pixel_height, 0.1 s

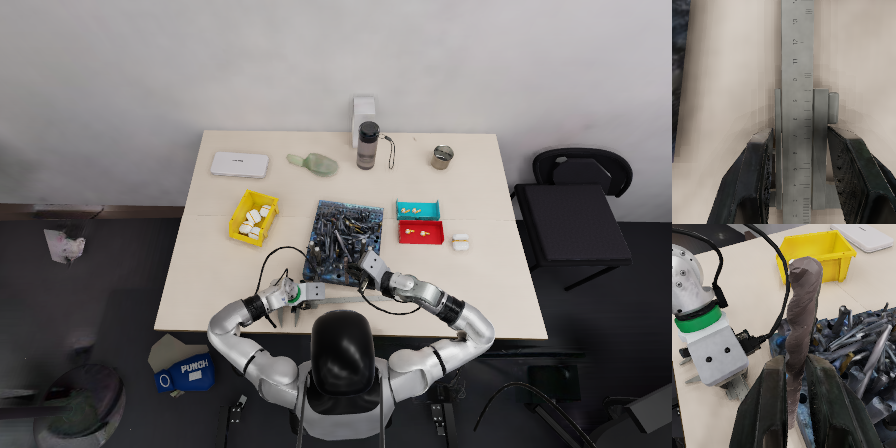R 27 868 308, -82 38 43, 48 4 88, 11. L -94 1061 266, 36 93 2, 5 0 -100, 29. Camera 1076, -1 89 45, 100 1 0

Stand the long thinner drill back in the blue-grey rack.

R342260207505504507489 L309302015500500500471
